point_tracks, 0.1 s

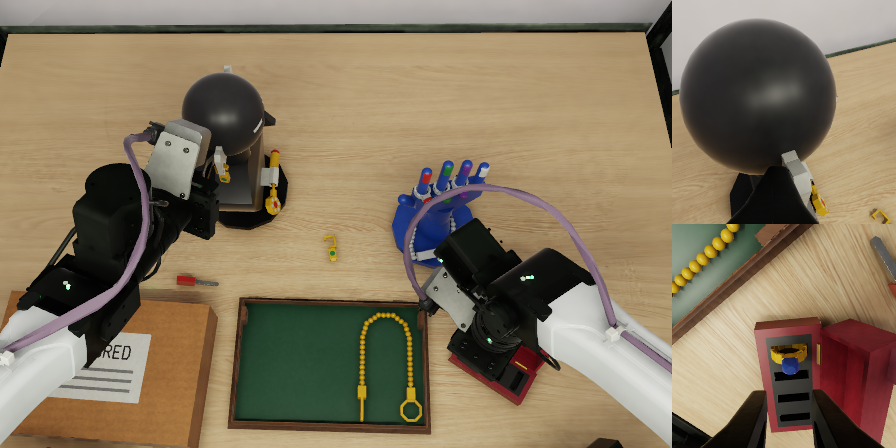R 185 153 797, 1 37 93, 62 -73 29, 24. L -154 -76 742, 34 -63 69, 93 35 -14, 0. Camera 871, 1 -40 -92
0: (501.7, 321.9, 0.685)
1: (469.9, 356.2, 0.790)
2: (488.8, 329.5, 0.803)
10: (152.7, 223.8, 0.659)
11: (215.0, 163.4, 0.740)
12: (200.1, 157.8, 0.743)

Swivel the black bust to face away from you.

0: (501.6, 321.7, 0.685)
1: (469.8, 355.9, 0.790)
2: (488.7, 329.3, 0.803)
10: (163.4, 224.7, 0.657)
11: (223.4, 163.9, 0.740)
12: (208.3, 158.6, 0.742)
